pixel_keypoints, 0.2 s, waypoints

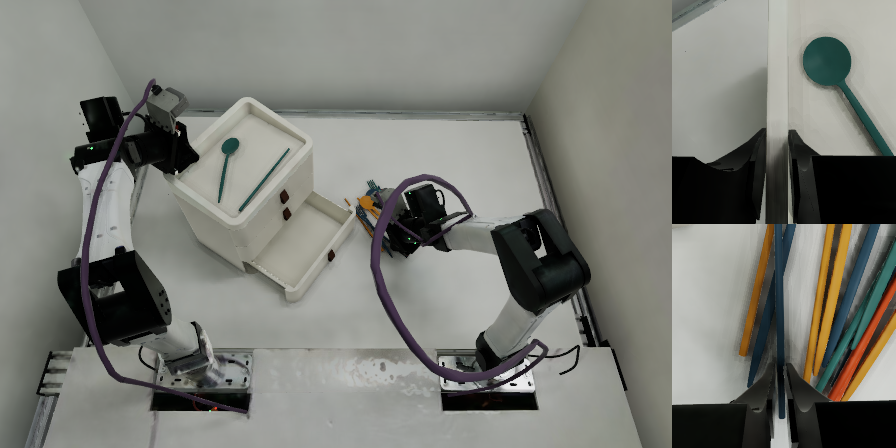R 150 51 1067, -43 7 90, 69 -62 38, 5. L -307 -151 886, 48 -35 81, 83 48 -28, 16. Camera 964, 2 -50 -87

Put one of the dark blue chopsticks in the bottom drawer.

R589525490557530493562524490 L308414499359397502353390497
